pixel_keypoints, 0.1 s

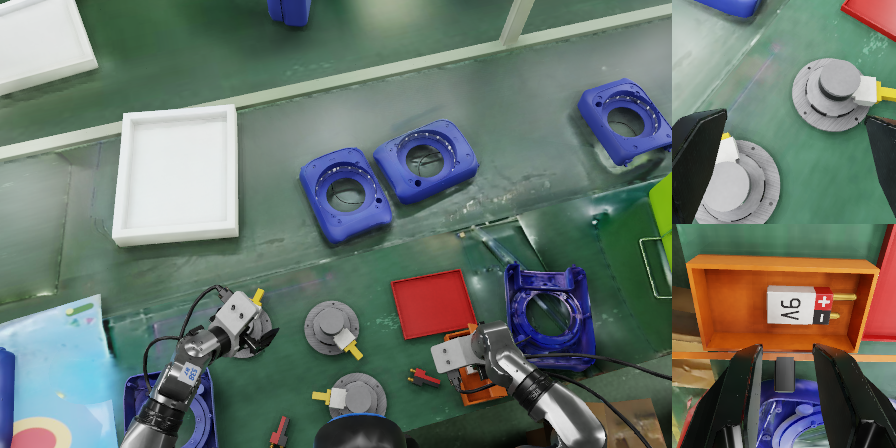R 267 258 1027, 4 42 90, -23 -88 42, 24. L -136 170 972, 54 -22 81, 71 63 -31, 68. Camera 1167, 0 -42 -91

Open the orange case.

R646685518642722516633684517 L378679500443666499409614501
